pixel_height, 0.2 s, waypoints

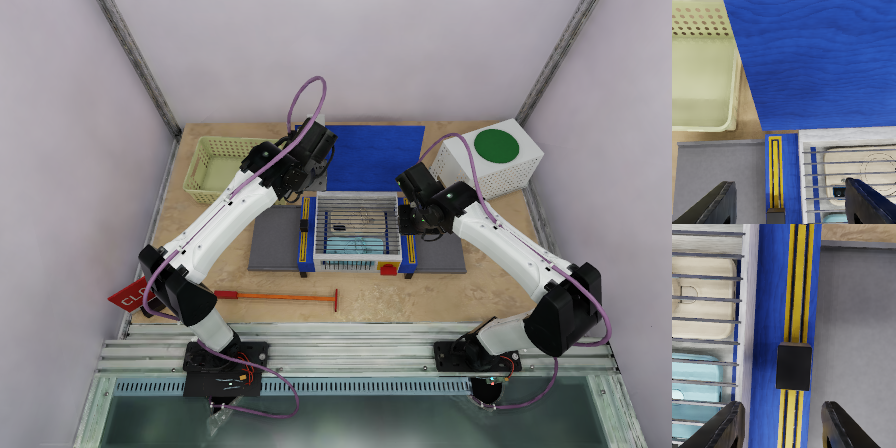R 178 783 449, -4 92 40, 100 3 4, 34. L -76 667 513, 2 78 63, 100 1 -4, 48. Camera 949, -1 87 50, 100 1 0

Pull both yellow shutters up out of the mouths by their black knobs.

R415223168500507496499 L301191243489499499493
